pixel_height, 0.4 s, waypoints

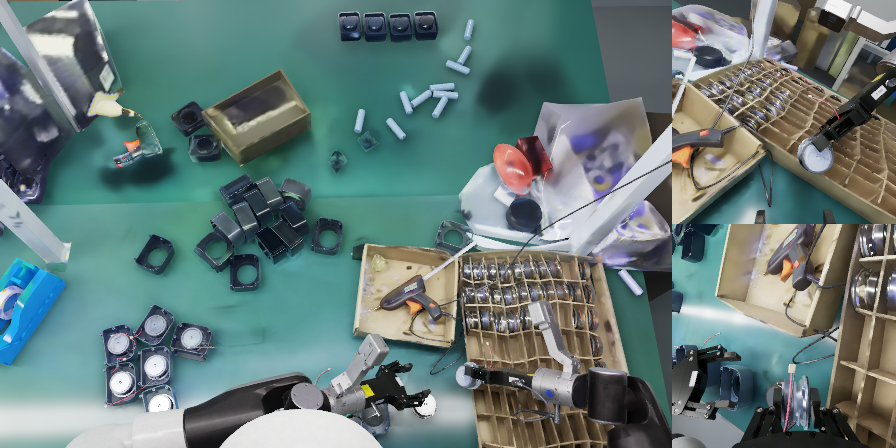R 296 1157 230, -63 71 30, 77 61 17, 26. L 173 1167 211, 85 45 28, 45 -33 -83, 57. Camera 1269, 2 90 43, 100 -2 0

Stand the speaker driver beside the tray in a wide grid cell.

R552383117508500453484 L408394068519543530501
